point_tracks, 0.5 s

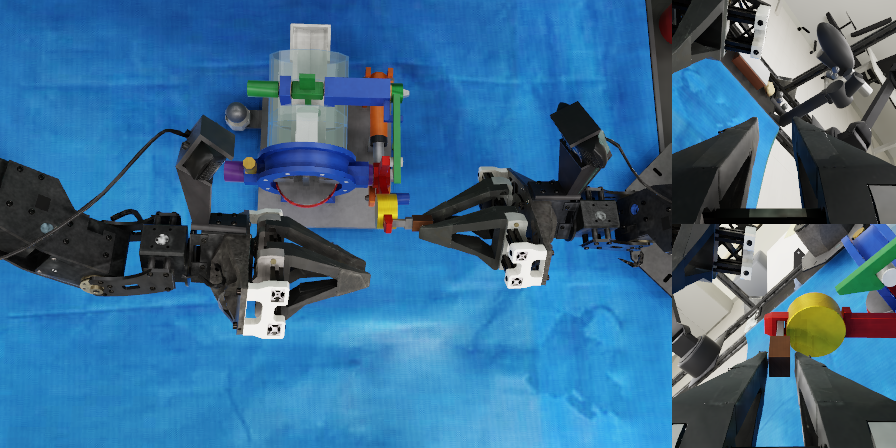R 95 1 658, -100 1 -4, -4 -57 82, 10. L 16 40 565, 99 5 14, 11 40 -91, 12. Camera 809, 2 -21 -98
0: (550.2, 223.2, 0.663)
1: (433.6, 233.9, 0.646)
2: (428.8, 216.5, 0.671)
10: (211.7, 264.4, 0.549)
11: (356.7, 280.0, 0.551)
12: (351.8, 262.4, 0.580)

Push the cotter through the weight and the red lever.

0: (538.0, 222.0, 0.662)
1: (420.7, 232.6, 0.646)
2: (416.7, 216.9, 0.669)
10: (211.8, 264.4, 0.549)
11: (356.7, 279.5, 0.551)
12: (352.0, 262.7, 0.579)
